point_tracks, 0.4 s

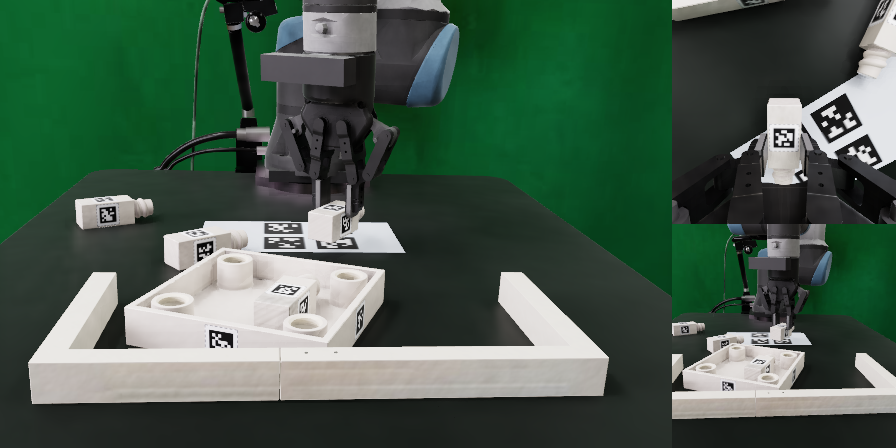R 2 -30 763, -1 95 32, -89 -16 44, 28. Camera 239, 4 -96 -27
0: (338.9, 86.0, 0.725)
1: (357.4, 200.0, 0.753)
2: (318.5, 193.9, 0.774)

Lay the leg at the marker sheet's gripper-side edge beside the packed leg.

0: (297.6, 52.6, 0.628)
1: (307.7, 182.7, 0.663)
2: (288.8, 180.3, 0.670)
